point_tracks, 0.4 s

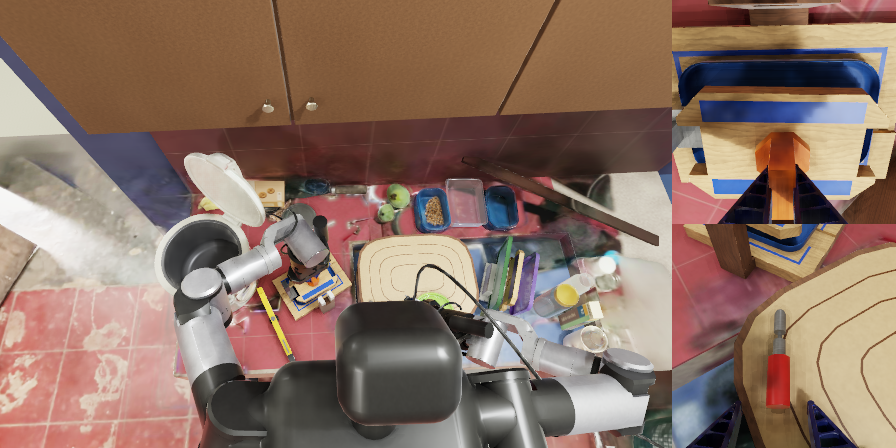R 180 253 1198, -64 -4 77, 48 -81 35, 43. L -70 160 1266, 1 40 91, 84 -50 21, 14. Camera 1307, -1 -41 -91
0: (435.1, 323.8, 1.106)
1: (395.4, 324.3, 1.187)
2: (404.9, 304.6, 1.209)
10: (309.6, 265.3, 1.156)
11: (317.2, 275.2, 1.269)
12: (307.4, 281.2, 1.262)

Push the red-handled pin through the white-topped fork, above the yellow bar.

0: (427.8, 322.5, 1.136)
1: (389.6, 322.7, 1.218)
2: (399.0, 304.0, 1.239)
10: (307.2, 262.9, 1.161)
11: (313.1, 274.3, 1.273)
12: (307.5, 278.0, 1.268)
